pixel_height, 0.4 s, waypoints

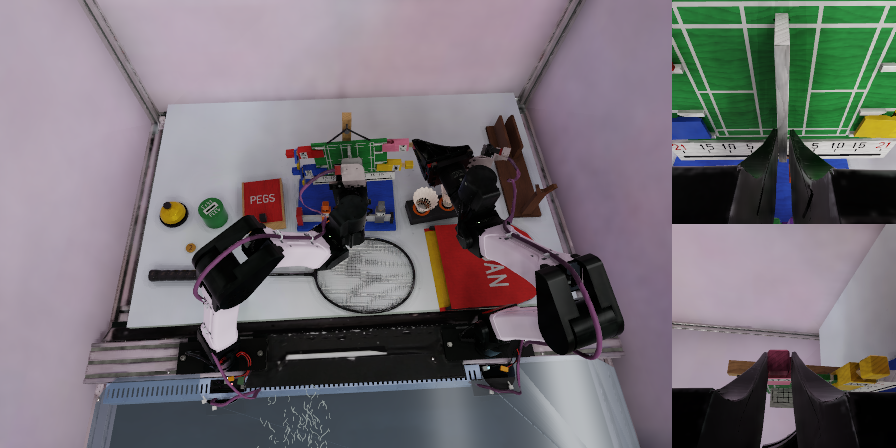R 176 726 582, -29 -1 96, 9 100 4, 16. L 25 804 564, 2 0 100, 100 -10 -2, 6. Camera 978, -1 88 47, 100 2 0

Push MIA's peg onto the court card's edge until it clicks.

R411148250499495499484 L352173174500500500494
